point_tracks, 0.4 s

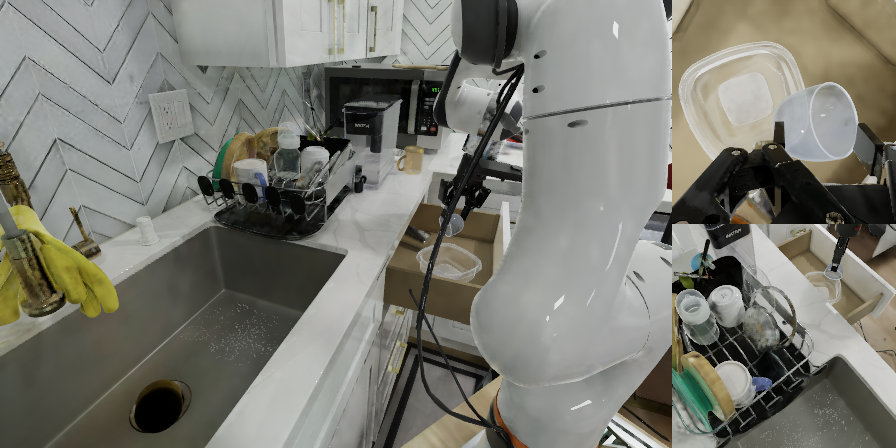R 318 -21 947, -23 88 42, -95 -11 -28, 55. Camera 426, 0 -89 -46
0: (471.1, 174.3, 0.896)
1: (465.7, 217.7, 0.957)
2: (441.7, 214.4, 0.936)

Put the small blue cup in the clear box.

0: (472.5, 187.2, 0.945)
1: (460.0, 227.6, 0.995)
2: (450.2, 226.2, 0.981)
